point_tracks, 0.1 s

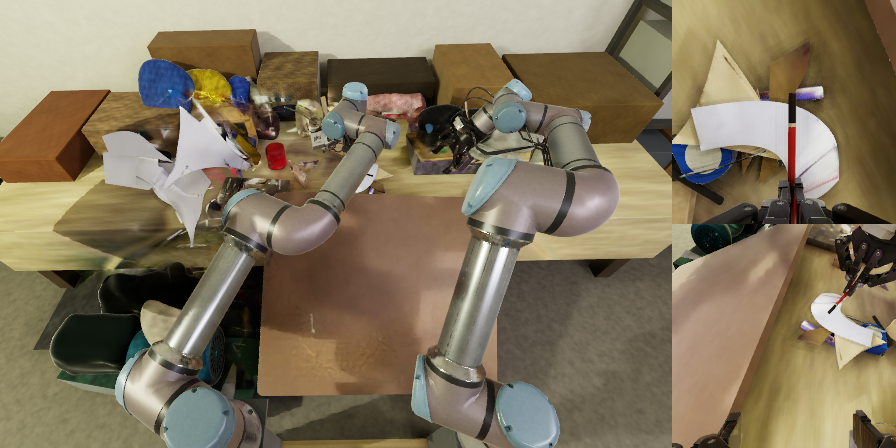R 349 -207 1136, -53 54 66, -23 -84 50, 88. L 60 -209 1250, 0 62 78, -43 71 -56, 5. Camera 922, -2 -63 -78
0: (466.7, 138.1, 1.057)
1: (445.1, 175.1, 1.109)
2: (432.9, 151.5, 1.163)
10: (353.4, 142.0, 1.156)
11: (350.8, 170.3, 1.243)
12: (353.5, 166.1, 1.257)

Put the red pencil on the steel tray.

0: (466.6, 138.1, 1.058)
1: (445.1, 175.2, 1.110)
2: (432.9, 151.5, 1.163)
10: (351.5, 141.3, 1.156)
11: (349.3, 169.1, 1.244)
12: (351.6, 165.8, 1.256)
